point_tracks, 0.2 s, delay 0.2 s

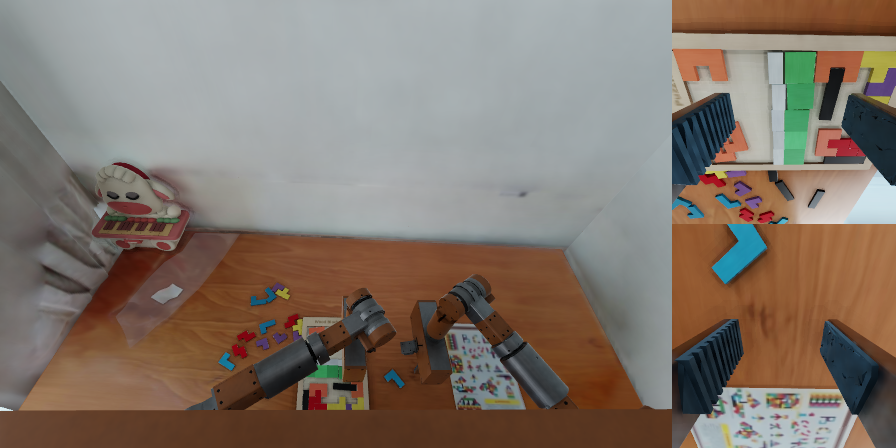R 205 336 803, -2 64 76, -1 -76 64, 50. L 33 326 787, -3 66 75, 0 75 -66, 70. Base. Camera 885, 0 -66 -75
0: (429.4, 340.6, 0.711)
1: (420.2, 372.9, 0.780)
2: (415.4, 343.9, 0.826)
10: (352.8, 336.9, 0.697)
11: (350.0, 375.9, 0.757)
12: (348.9, 338.3, 0.817)
base: (0.000, 0.000, 0.000)

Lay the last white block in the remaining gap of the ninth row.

done
